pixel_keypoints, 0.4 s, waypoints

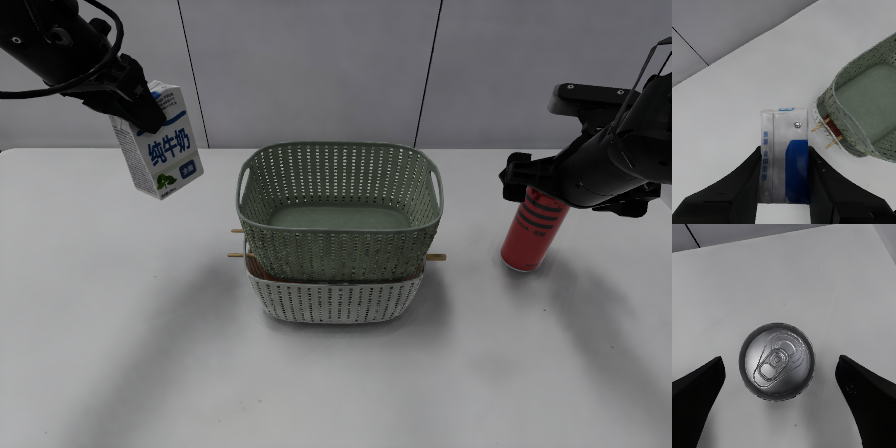R 268 -37 506, 14 15 98, 97 15 -16, 95. L -196 -111 411, 28 35 89, 82 39 -42, 32. Camera 446, 2 -73 -68

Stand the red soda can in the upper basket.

R757416530687449515739461531 L271088326406234357380217364
